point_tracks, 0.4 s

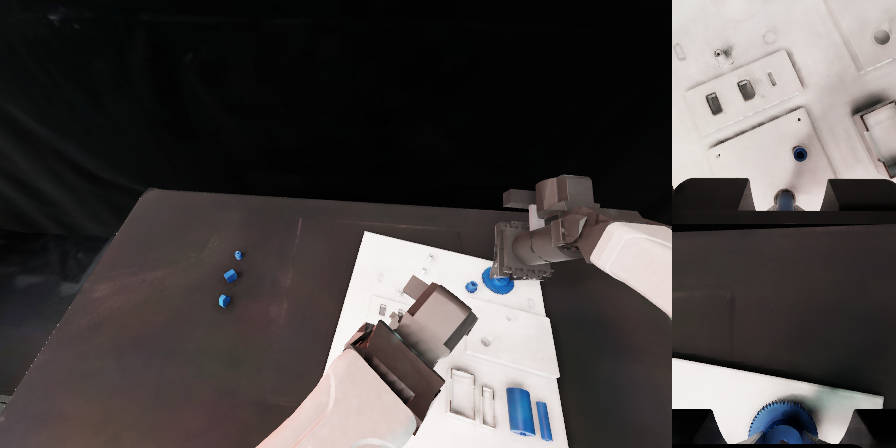R 339 107 589, 2 23 97, 99 10 -4, 30. L 82 241 452, 26 33 91, 76 51 -40, 12. Camera 550, 2 -63 -78
0: (540.9, 272.7, 0.472)
1: (489.0, 275.1, 0.590)
2: (513.9, 277.7, 0.588)
10: (379.1, 392.9, 0.343)
11: (396.8, 385.0, 0.445)
12: (379.7, 370.1, 0.458)

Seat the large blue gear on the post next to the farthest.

0: (540.9, 273.4, 0.472)
1: (496.9, 277.0, 0.589)
2: (506.9, 278.0, 0.588)
10: (379.2, 392.8, 0.346)
11: (393.0, 382.4, 0.451)
12: (382.5, 373.3, 0.459)
